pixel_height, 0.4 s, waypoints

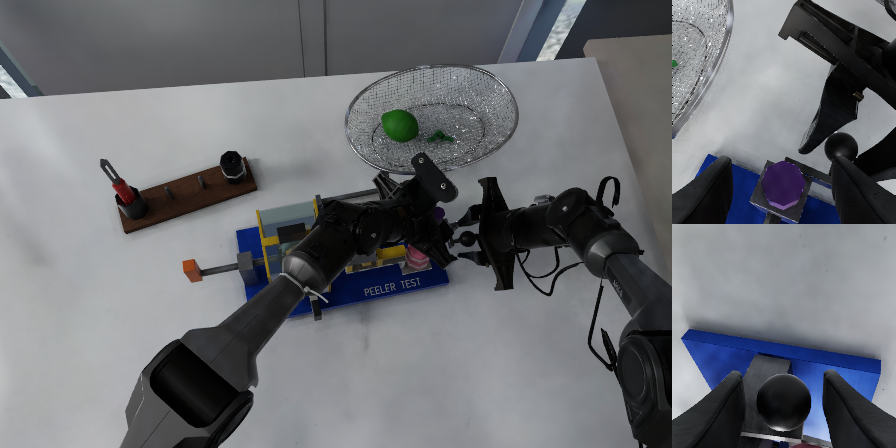R 205 828 343, -44 87 23, 12 31 -94, 42. L 152 771 360, 60 69 41, 55 1 -83, 55. Camera 893, 0 91 41, 100 0 0

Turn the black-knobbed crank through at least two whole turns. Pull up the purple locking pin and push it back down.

R466239065500500500481 L437214121500500500460
